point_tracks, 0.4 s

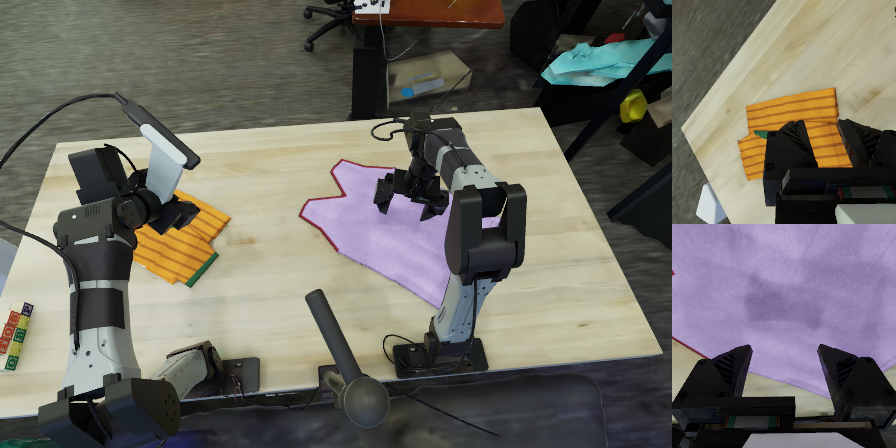R 168 -24 906, -8 51 86, 98 18 -2, 83. L -318 -62 739, 7 -26 96, 73 67 13, 39. Camera 851, -1 -48 -87
0: (416.6, 185.5, 0.802)
1: (383.2, 210.6, 0.906)
2: (424.3, 217.9, 0.905)
10: (145.2, 205.5, 0.624)
11: (190.5, 203.0, 0.743)
12: (167.9, 183.3, 0.736)

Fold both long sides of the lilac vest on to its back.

0: (406.3, 192.5, 0.851)
1: (379.0, 216.1, 0.959)
2: (418.7, 221.8, 0.951)
10: (145.1, 205.5, 0.624)
11: (190.5, 203.1, 0.743)
12: (167.9, 183.3, 0.736)
